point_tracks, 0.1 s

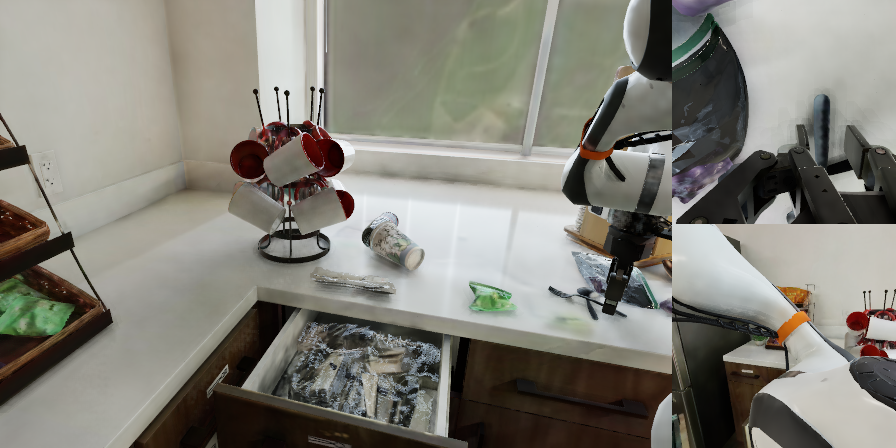R 550 162 829, -2 93 36, -60 28 -75, 33. Camera 467, 1 -93 -37
0: (626.7, 250.6, 0.786)
1: (611.7, 299.5, 0.849)
2: (609.0, 310.7, 0.810)

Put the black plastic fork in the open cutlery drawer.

0: (626.6, 252.2, 0.787)
1: (611.6, 300.5, 0.851)
2: (608.9, 311.9, 0.812)
